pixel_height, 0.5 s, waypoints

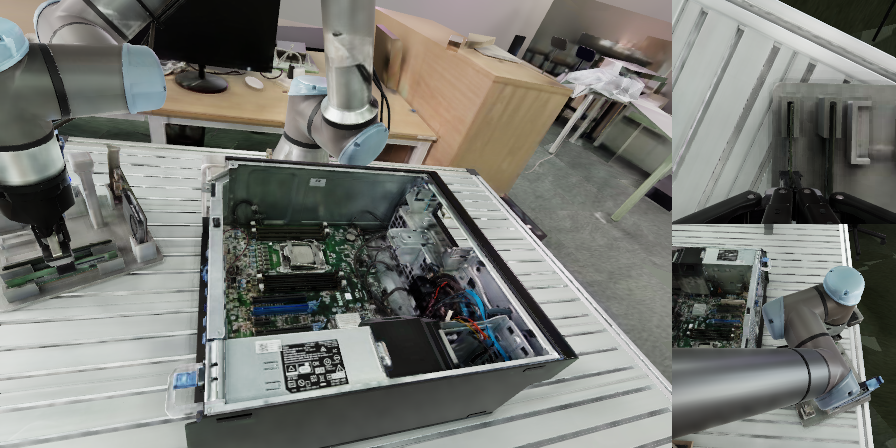R -302 462 349, 0 100 0, -62 0 78, 1. Camera 506, 15 63 76, 97 -23 0

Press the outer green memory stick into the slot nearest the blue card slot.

R058253071500500501499
